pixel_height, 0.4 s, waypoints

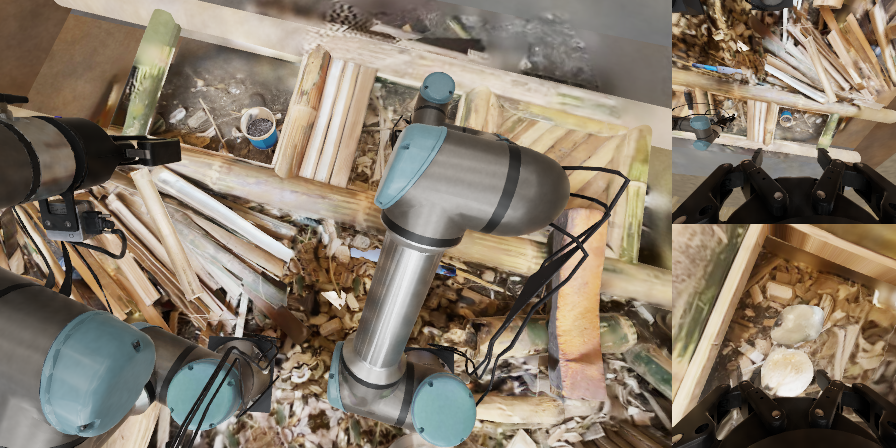R 216 1024 481, 0 100 0, -100 0 -10, 88. L -278 461 225, 6 87 50, -100 2 8, 87. Camera 1068, -2 97 23, 100 2 0

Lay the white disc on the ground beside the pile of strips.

R412151021500500500500
